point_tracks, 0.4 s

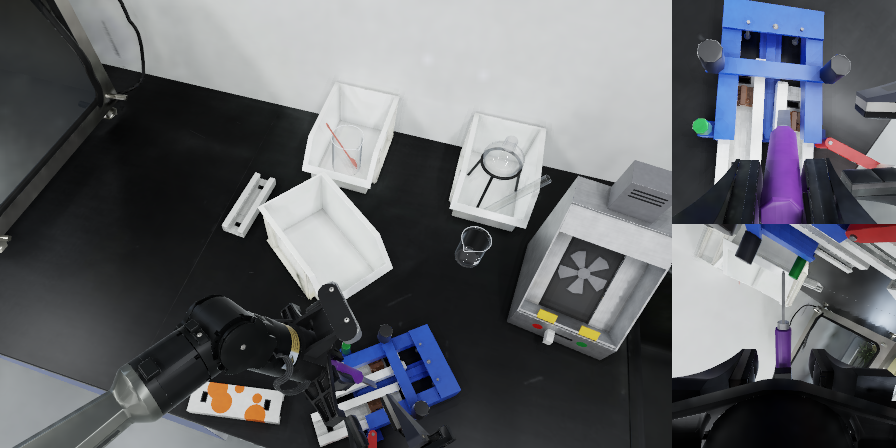R 48 257 602, -40 -71 58, -79 59 17, 41. L 3 196 604, 53 42 74, 38 66 -65, 17. Camera 790, 1 -54 -84
0: (416.7, 511.2, 0.533)
1: (389.7, 403.2, 0.597)
2: (353.4, 426.5, 0.607)
10: (283.8, 350.7, 0.516)
11: (343.9, 381.3, 0.592)
12: (333.4, 357.4, 0.616)

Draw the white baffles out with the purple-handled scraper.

0: (409.2, 494.1, 0.542)
1: (383.2, 389.6, 0.606)
2: (347.9, 412.5, 0.616)
10: (284.0, 351.3, 0.516)
11: (341.5, 376.3, 0.598)
12: (335.8, 363.3, 0.611)
